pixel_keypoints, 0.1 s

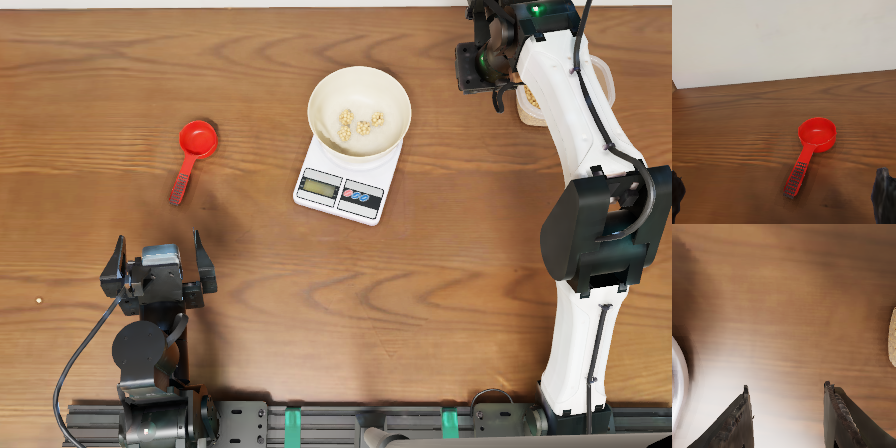R 220 -229 877, -2 -2 100, 100 -10 2, 31. L -239 25 761, -17 -88 44, 98 -9 20, 90. Camera 905, -1 -32 -95

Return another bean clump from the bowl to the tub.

R633255478593291480628281481 L329654500366522500283533500
